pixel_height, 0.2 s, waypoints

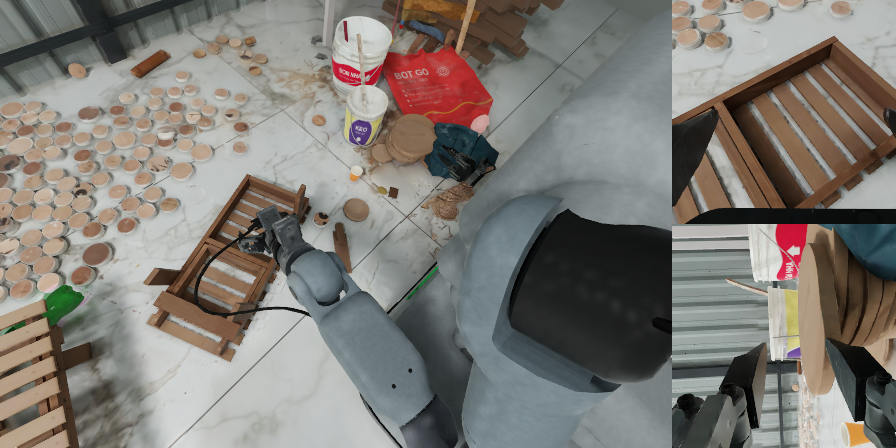R 465 786 714, -64 6 77, 8 100 -1, 39. L -101 705 364, -46 60 66, 82 1 57, 101. Camera 933, 11 88 46, 99 -13 0

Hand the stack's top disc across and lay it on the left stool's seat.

R442154141500501503499
